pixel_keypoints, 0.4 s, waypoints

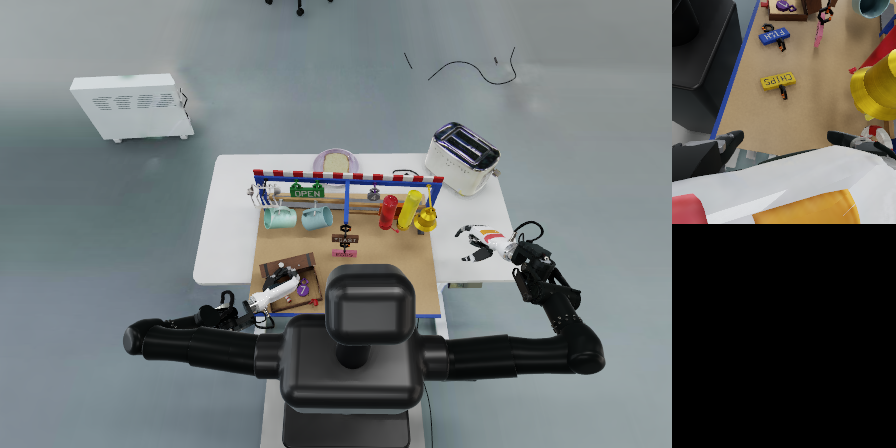R 389 73 1164, -71 38 59, -15 -91 40, 69, tips -46 103 190, -50 195 197, -51 123 149, -71 125 142, -93 128 136. L -177 145 1229, -10 -58 81, 99 -10 5, 0, tips -1 145 166, 6 172 180, 17 140 131, 32 150 122, 53 158 115. Camera 1299, 0 -51 -86

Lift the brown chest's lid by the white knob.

R660514500627557498619513502t500501500i500499500 L443587509447549509442550509t500500500l500500500
